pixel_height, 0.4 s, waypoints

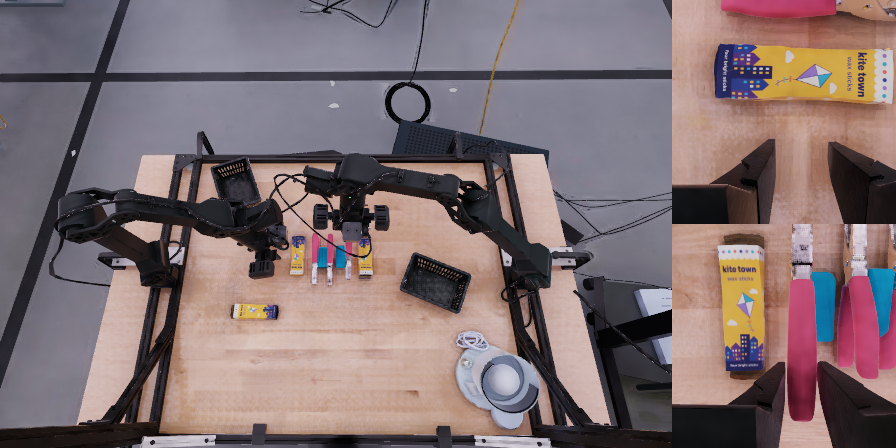R 26 938 396, -3 98 -17, -100 -2 1, 15. L -163 998 368, 40 92 0, 2 -1 -100, 27. Camera 1034, -1 91 41, 100 1 0

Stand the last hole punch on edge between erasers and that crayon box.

R351238071499500498485 L278252036500500500501
